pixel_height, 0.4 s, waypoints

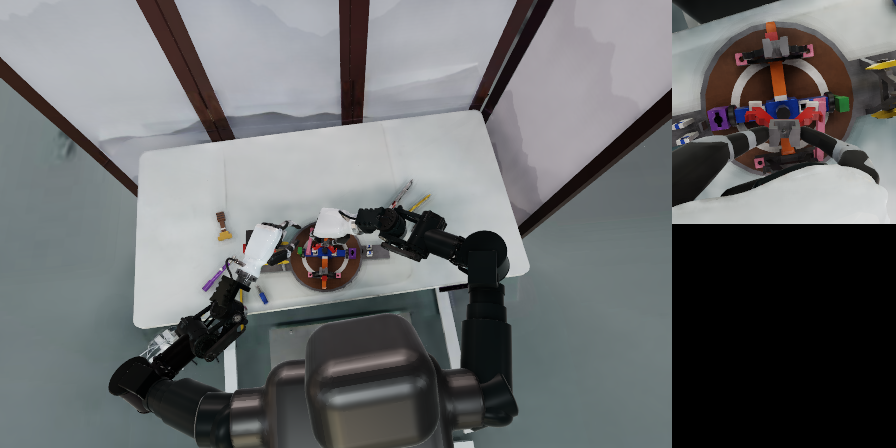R -47 1105 369, -10 97 -20, -99 -7 16, 22, tips -30 132 183, -35 170 191, -34 130 137, -57 133 135, -75 133 133. L -112 1001 354, 85 45 26, 11 -64 76, 29, tips 48 128 182, 54 172 190, 48 129 136, 70 130 131, 89 132 128. Camera 1244, -1 93 36, 100 2 0

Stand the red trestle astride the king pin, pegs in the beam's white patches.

R324244134514492495478t500499500i500500500 L298235245500500500504t500500500i500500500r500500500
